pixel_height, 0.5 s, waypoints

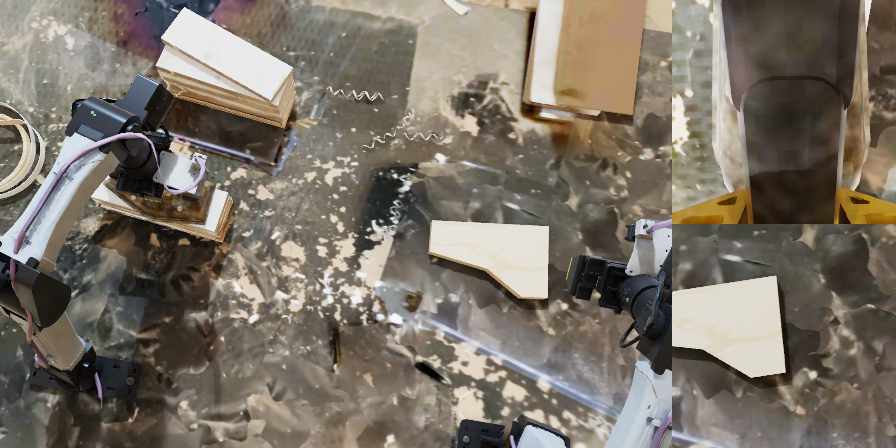R 414 926 171, 7 87 48, 98 1 -17, 94. L -301 1056 357, 6 100 -1, -21 0 -98, 26. Camera 1235, 0 97 26, 100 0 0

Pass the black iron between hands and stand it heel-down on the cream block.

R614267308502504500500 L156158255525493486474
